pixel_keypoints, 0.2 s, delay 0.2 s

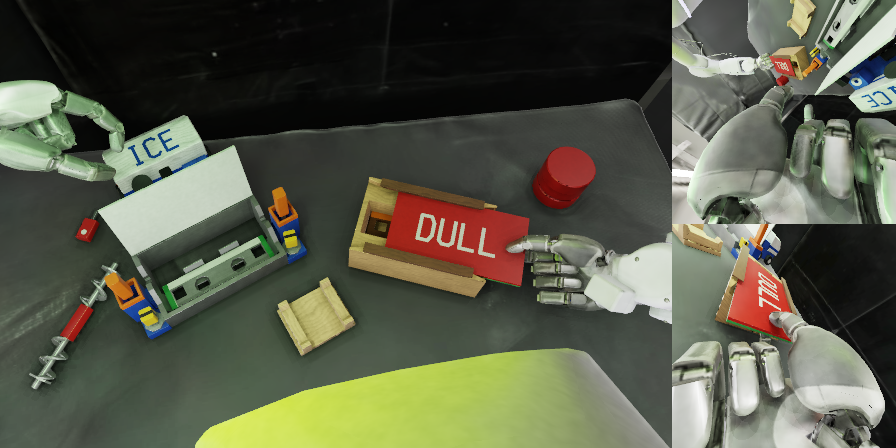R 255 36 786, -96 -21 16, -3 -51 -86, 6, tips -42 -86 194, -40 -99 193, -25 -78 96, -5 -80 91, 14 -87 81. L -258 -74 608, 66 47 59, -4 -76 65, 32, tips -48 74 196, -46 114 196, -26 76 99, -5 79 94, 13 84 83. Camera 784, 0 -44 -90

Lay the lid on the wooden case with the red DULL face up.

R752563501667539497670530504t500501500i500500500r500500500 L168309500281379502270430498t500500500i500500500r500500500
